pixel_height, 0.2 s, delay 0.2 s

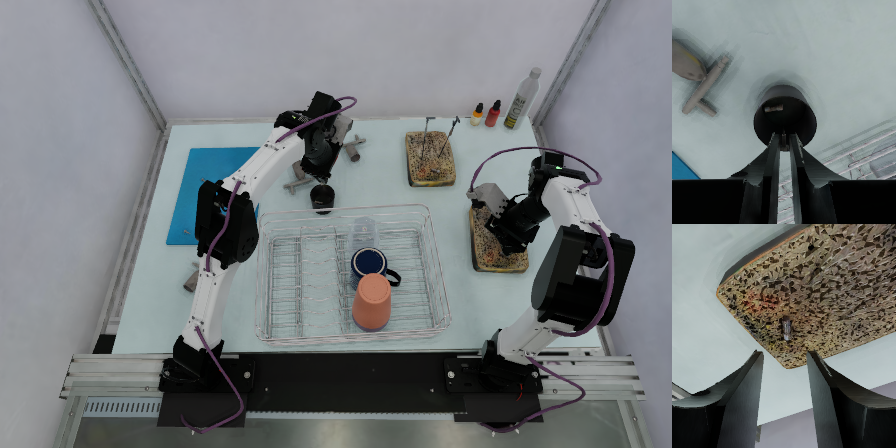R 377 872 455, -24 96 12, 55 3 83, 34. L -54 844 638, 20 91 37, 88 0 -48, 6. Camera 952, -2 86 51, 100 3 0

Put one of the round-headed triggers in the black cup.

R510244083502498500501 L324178108499500500494
